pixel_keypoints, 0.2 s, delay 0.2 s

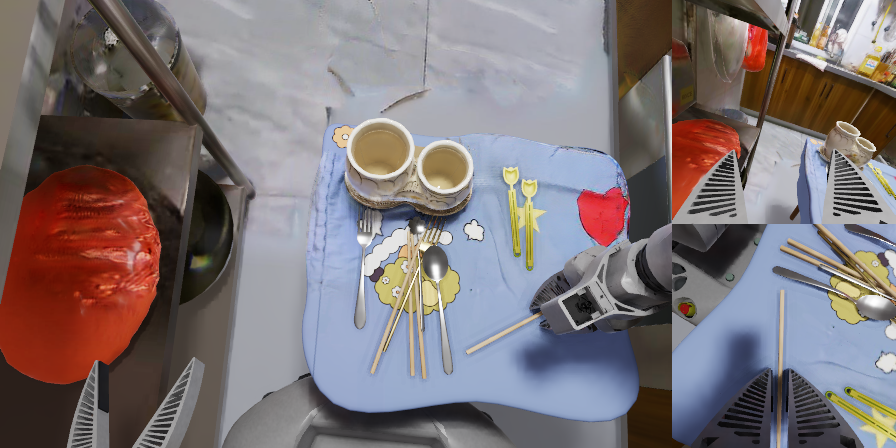R 302 129 811, -15 34 93, -45 -86 24, 18. L -211 163 623, 12 -81 57, 93 -11 -35, 119. Camera 857, -7 -22 -97

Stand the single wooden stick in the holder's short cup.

R754606500710641503703622497
